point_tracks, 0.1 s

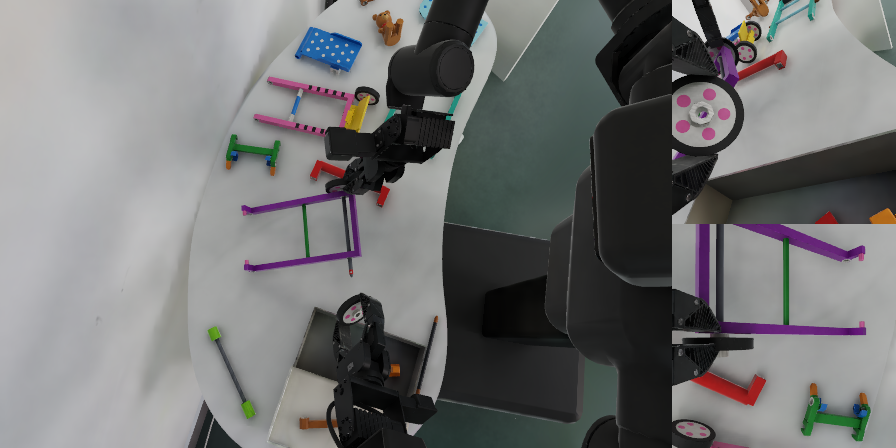R 28 -85 885, -40 25 88, -9 -97 24, 12. L 34 158 820, -8 -57 82, -55 71 44, 72. Camera 963, 0 -24 -97
0: (378.9, 158.1, 0.780)
1: (350.8, 188.8, 0.882)
2: (349.2, 173.7, 0.889)
10: (362.6, 363.1, 0.722)
11: (340.7, 324.8, 0.841)
12: (368.7, 293.7, 0.800)

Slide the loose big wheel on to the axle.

0: (379.1, 158.2, 0.780)
1: (350.5, 186.0, 0.883)
2: (349.6, 176.5, 0.888)
10: (362.1, 360.7, 0.726)
11: (346.6, 312.2, 0.832)
12: (365.3, 297.9, 0.810)
